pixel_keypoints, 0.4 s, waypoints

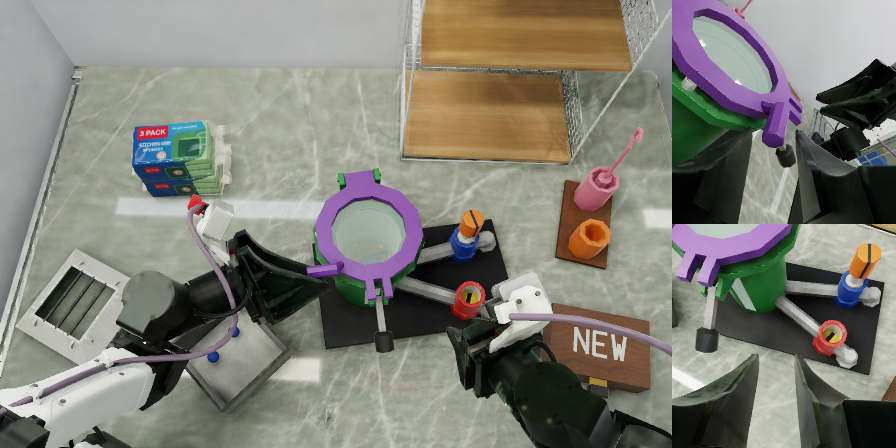R 159 126 686, -36 -59 72, 92 -35 18, 29. L -28 68 718, 91 -41 8, 21 28 -94, 34. Camera 869, -3 -43 -90

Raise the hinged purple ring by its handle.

R708756502616665490651628495 L394635498483585500475563494
